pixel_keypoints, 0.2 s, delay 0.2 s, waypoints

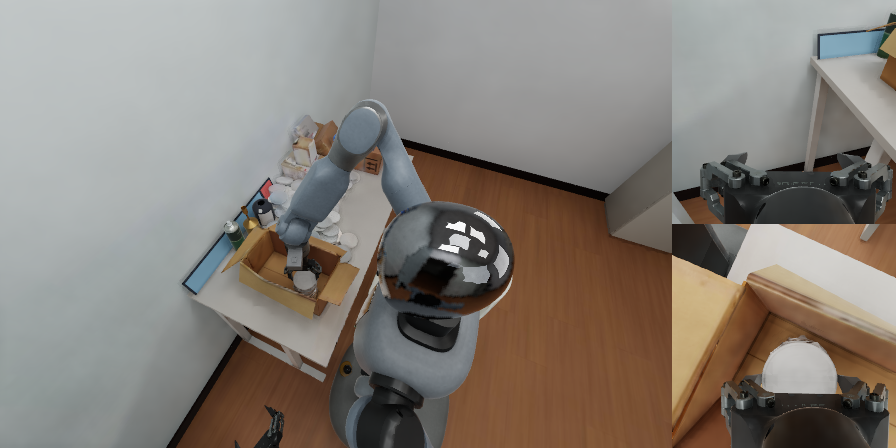R -115 204 1025, 2 65 76, -100 2 1, 85. L -240 557 780, -62 -8 78, 64 -62 45, 103. Camera 1071, 0 -60 -80

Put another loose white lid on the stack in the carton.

R465558508480584507458585508
